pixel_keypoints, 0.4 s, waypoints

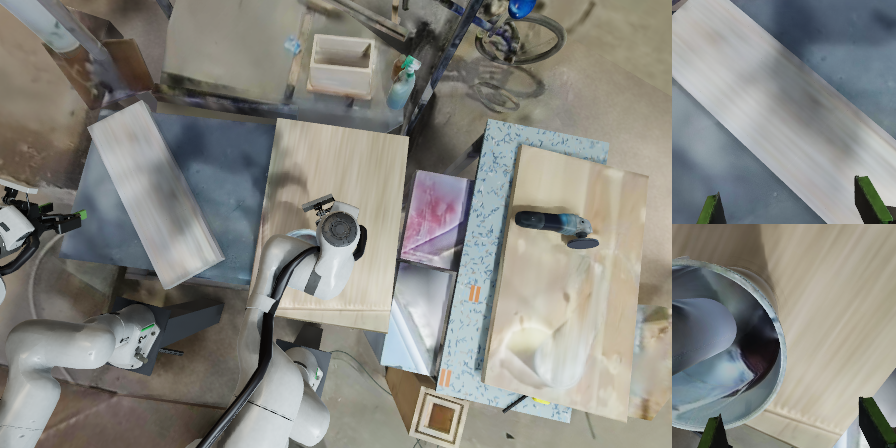R -10 62 978, -5 15 99, 89 -45 11, 88. L -707 -38 904, 11 -36 93, 98 21 -4, 87. Camera 1287, 0 -14 -99

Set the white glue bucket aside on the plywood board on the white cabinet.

R498518516479541509510514516
